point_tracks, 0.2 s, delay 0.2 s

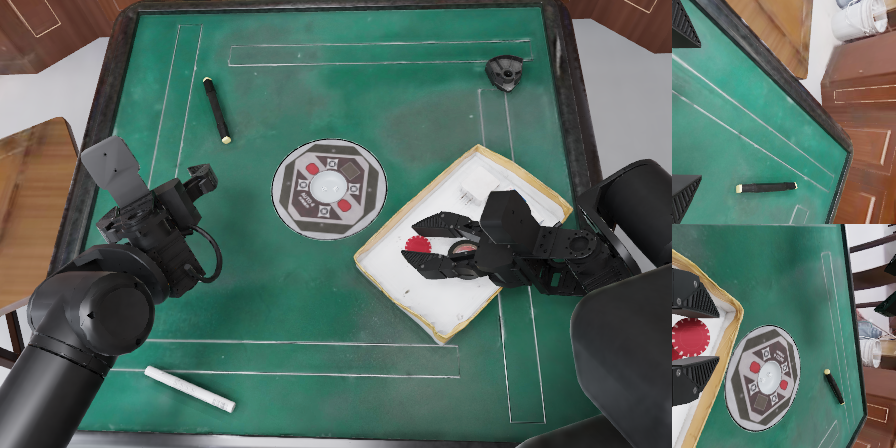R 118 28 824, -69 -3 73, 40 -85 34, 37. L -260 -45 824, -32 -23 92, 85 -49 18, 108. Camera 848, -6 -43 -90
0: (490.3, 248.8, 0.737)
1: (410.3, 260.9, 0.815)
2: (424.1, 226.7, 0.834)
10: (160.1, 209.9, 0.714)
11: (196.3, 171.6, 0.835)
12: (116.3, 214.3, 0.812)

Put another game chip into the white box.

0: (507.7, 269.0, 0.720)
1: (429.3, 271.9, 0.804)
2: (433.8, 259.6, 0.811)
10: (159.8, 209.6, 0.713)
11: (196.2, 171.6, 0.835)
12: (116.3, 214.0, 0.812)
